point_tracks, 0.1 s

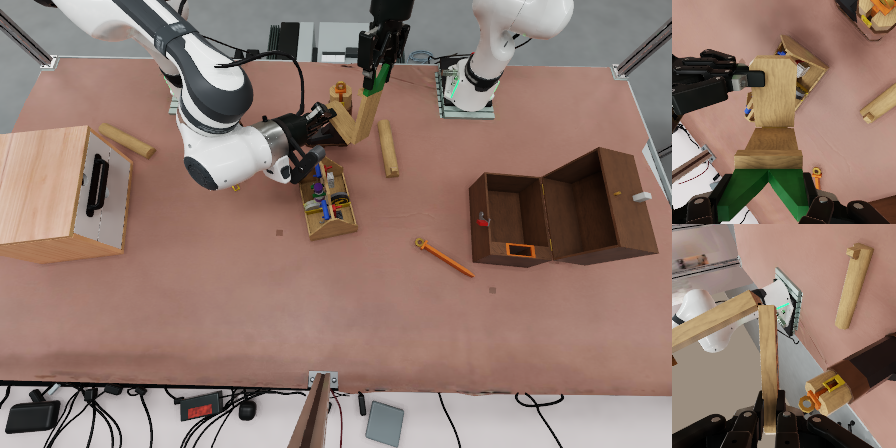R -16 -263 714, 63 -50 59, -51 31 80, 13. L 85 -297 614, -10 68 72, 63 -52 58, 61. Camera 936, 0 -32 -95
0: (294.2, 130.8, 0.643)
1: (333.0, 111.1, 0.701)
2: (326.3, 119.4, 0.727)
10: (390.2, 12.2, 0.527)
11: (386.9, 77.0, 0.637)
12: (365.5, 86.3, 0.591)

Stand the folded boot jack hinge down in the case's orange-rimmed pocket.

0: (298.6, 127.4, 0.625)
1: (337.1, 109.4, 0.687)
2: (331.9, 113.1, 0.703)
10: (390.2, 12.3, 0.528)
11: (381.9, 79.2, 0.626)
12: (371.2, 83.9, 0.603)
